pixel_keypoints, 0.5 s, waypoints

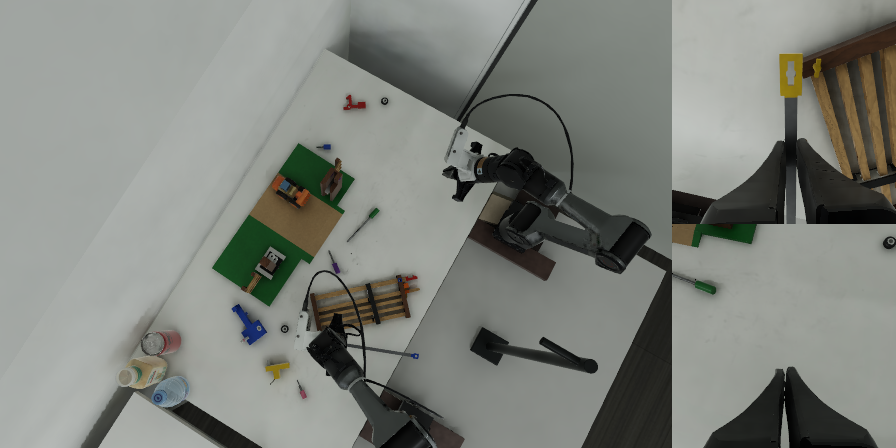R 274 -121 1319, -43 -3 90, 38 -91 15, 0. L 5 296 1346, 11 19 98, 15 -97 17, 7. Camera 1440, 0 -17 -99

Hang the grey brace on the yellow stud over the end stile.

R646422500 L498671507505663506503676507
